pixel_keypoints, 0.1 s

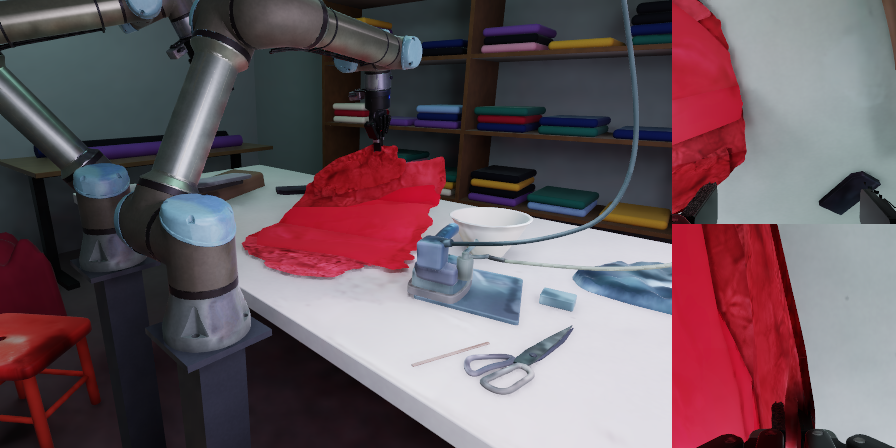R 130 -238 1333, 6 90 43, 52 -40 75, 10. L -333 -388 1276, 31 74 59, -73 -21 65, 88. Camera 411, 0 -96 -29

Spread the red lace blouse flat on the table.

R543331510542391513546388507
